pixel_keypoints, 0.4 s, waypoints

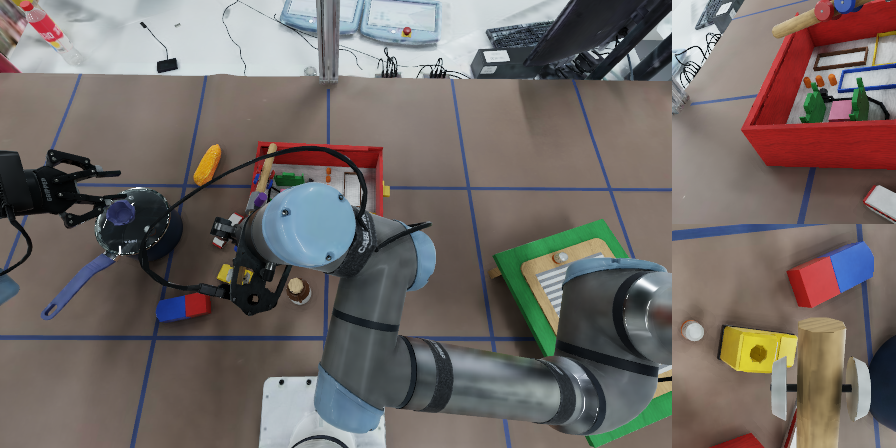R -157 31 559, -45 10 89, -86 -31 -40, 35. L -430 -76 617, 63 -18 75, 24 97 3, 41. Camera 788, 1 -36 -93

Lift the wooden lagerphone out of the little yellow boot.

R428520500418529488407525513 L273402577344429562346386528
